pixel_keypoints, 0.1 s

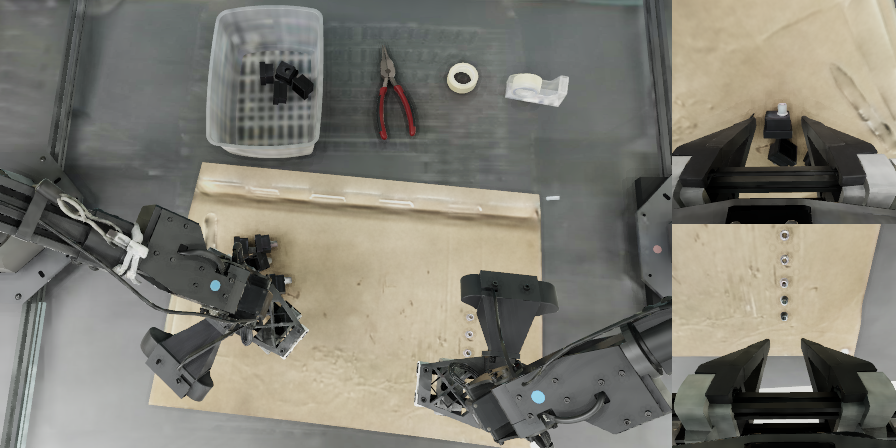R 162 192 683, 4 22 97, 99 10 -6, 27. L -100 110 772, 4 24 97, -76 -63 18, 44. Camera 788, -4 -24 -97

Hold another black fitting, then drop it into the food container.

R662756500616742500660750500 L407609500420617495430633505
